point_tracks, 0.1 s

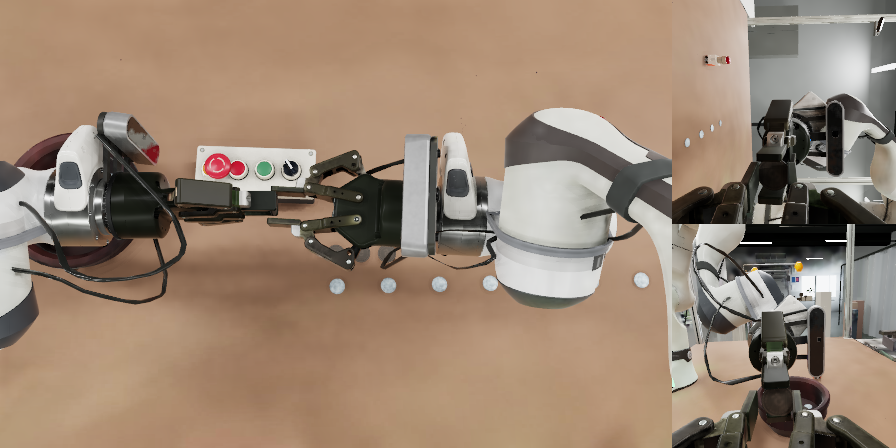R -63 -20 648, -99 -7 9, 8 -98 18, 33. L -79 -23 646, 100 -1 2, 2 -18 -98, 28. Camera 892, 2 -18 -98
0: (386.2, 212.9, 0.638)
1: (278.0, 229.0, 0.643)
2: (282.6, 183.8, 0.653)
10: (159.4, 205.3, 0.643)
11: (263.8, 199.2, 0.623)
12: (268.1, 208.1, 0.670)

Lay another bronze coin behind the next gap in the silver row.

0: (385.8, 212.1, 0.637)
1: (279.0, 214.1, 0.645)
2: (280.7, 196.9, 0.649)
10: (158.3, 206.9, 0.643)
11: (264.0, 203.7, 0.636)
12: (265.8, 207.5, 0.656)
